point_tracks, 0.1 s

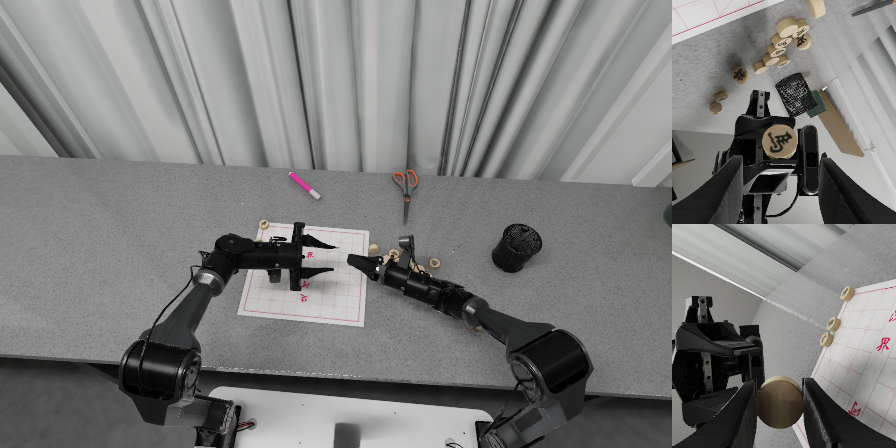R 43 81 880, -91 -31 26, 22 15 96, 25. L -19 76 864, 90 9 43, 5 -99 11, 40. Camera 905, 0 -57 -82
0: (406.2, 278.6, 0.848)
1: (353.2, 259.4, 0.858)
2: (356.7, 260.7, 0.901)
10: (274.9, 255.0, 0.812)
11: (328.1, 244.5, 0.867)
12: (326.7, 271.9, 0.860)

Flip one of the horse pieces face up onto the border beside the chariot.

0: (405.3, 280.8, 0.847)
1: (352.4, 262.1, 0.851)
2: (354.2, 263.3, 0.889)
10: (278.7, 256.9, 0.818)
11: (332.7, 247.2, 0.867)
12: (331.4, 274.8, 0.856)
